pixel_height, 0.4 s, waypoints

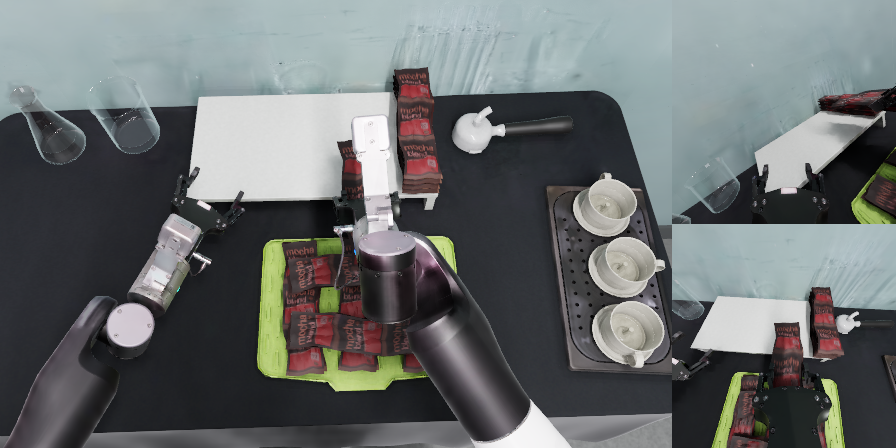R 26 708 386, -6 67 74, 100 0 8, 52. L -207 751 428, 34 12 93, 86 36 -36, 69. Camera 862, -2 90 44, 100 2 0

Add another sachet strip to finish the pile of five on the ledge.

R404134159501507500461
